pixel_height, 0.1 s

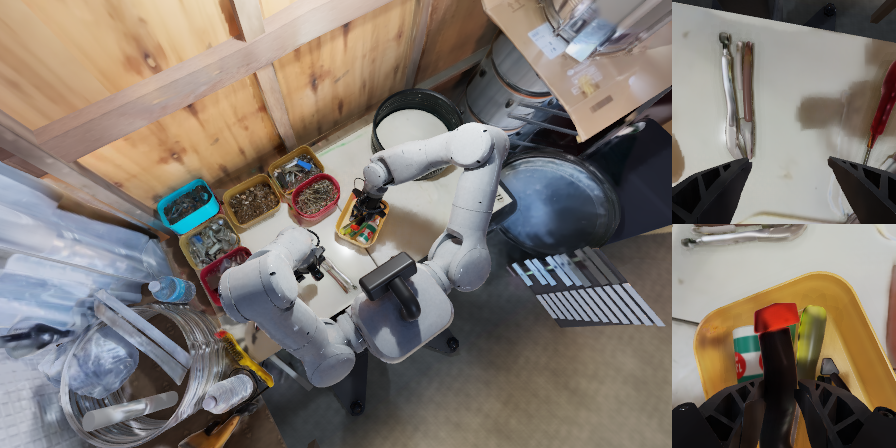R 106 1157 399, -17 94 -29, -68 10 72, 24. L -84 1123 192, 9 99 -10, -74 0 -67, 56. Camera 1258, 0 95 31, 100 0 0

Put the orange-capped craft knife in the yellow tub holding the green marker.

R364219083499500500476 L311271134500500500501
